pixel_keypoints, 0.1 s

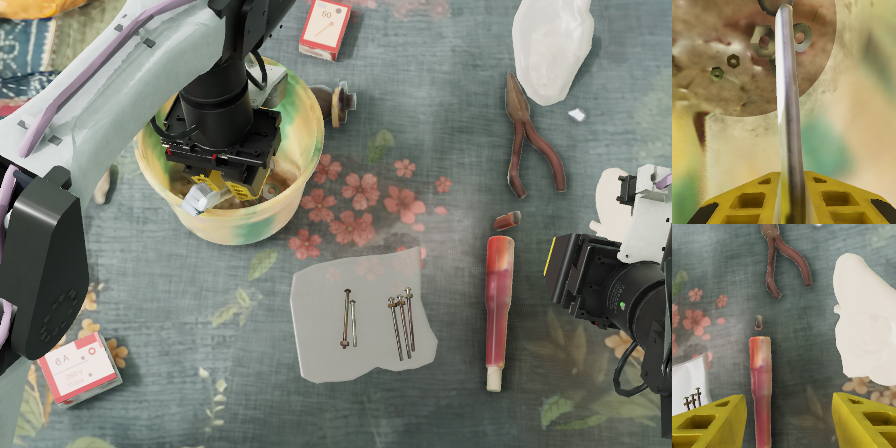R 228 33 748, -8 -26 96, 97 18 13, 45. L -97 -36 814, 3 58 81, 96 20 -18, 10. Camera 850, 7 -35 -93

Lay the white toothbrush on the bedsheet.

R820629500722545500795566500 L379309494409444496389438494
